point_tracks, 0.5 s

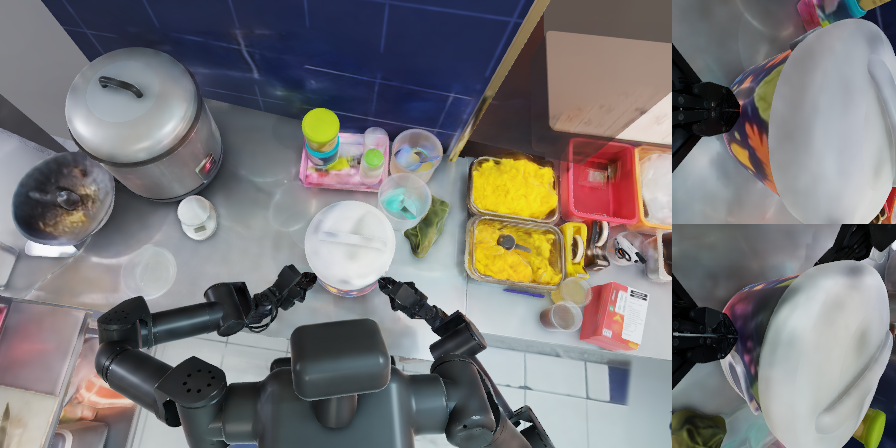R 145 180 1348, -49 -29 82, 60 -80 8, 0. L -74 169 1369, 54 -22 81, 68 68 -27, 0. Camera 1452, 1 -31 -95
0: (407.5, 299.3, 1.250)
1: (381.2, 285.1, 1.347)
2: (385.1, 279.8, 1.349)
10: (288.2, 291.4, 1.272)
11: (314.6, 280.3, 1.366)
12: (310.3, 275.7, 1.371)

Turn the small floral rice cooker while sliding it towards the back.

0: (399.6, 299.6, 1.236)
1: (374.0, 283.4, 1.333)
2: (378.4, 278.6, 1.335)
10: (284.7, 279.8, 1.268)
11: (312.2, 269.7, 1.361)
12: (308.4, 264.7, 1.365)
